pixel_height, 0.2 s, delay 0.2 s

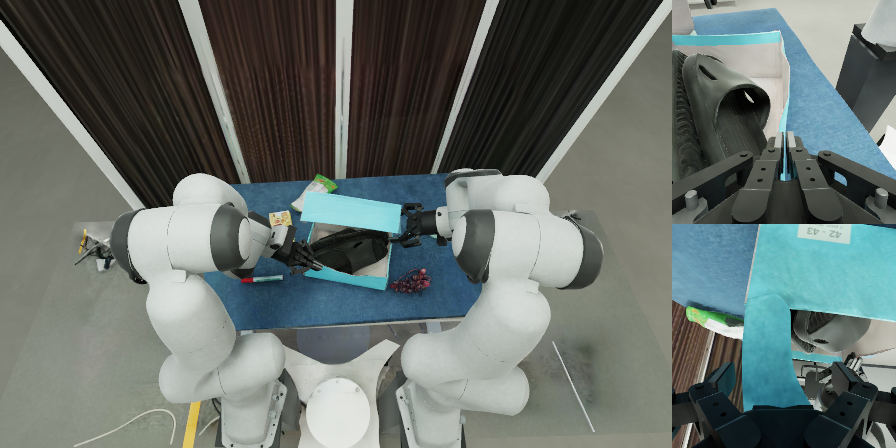R 178 1004 620, -85 50 20, -16 12 -98, 85. L -66 1062 509, 80 58 -16, -20 0 -98, 3. Camera 1164, 0 85 53, 100 0 0

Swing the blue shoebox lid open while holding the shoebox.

R393211166442540524501 L316266102500500500497
